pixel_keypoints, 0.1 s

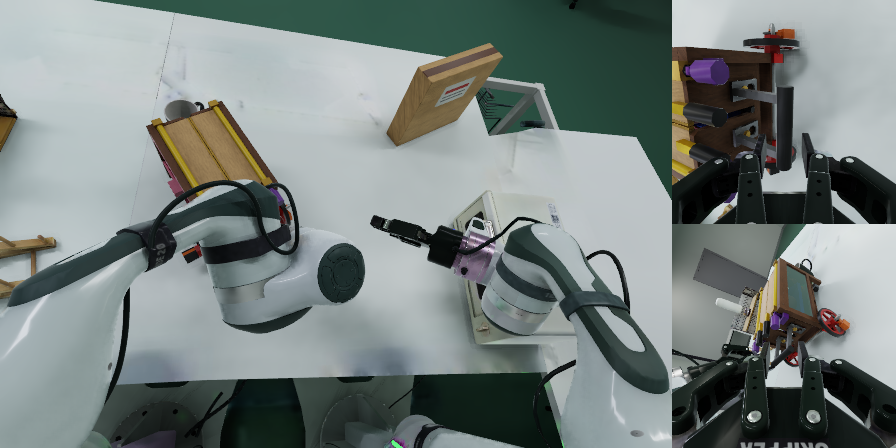R 86 -2 696, -90 -33 28, 24 16 96, 33. L -138 38 700, -43 -5 90, 40 89 24, 35. Camera 868, 19 -42 -89

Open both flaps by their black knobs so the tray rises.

R599529500540495496543502504 L446523452439537462425508466
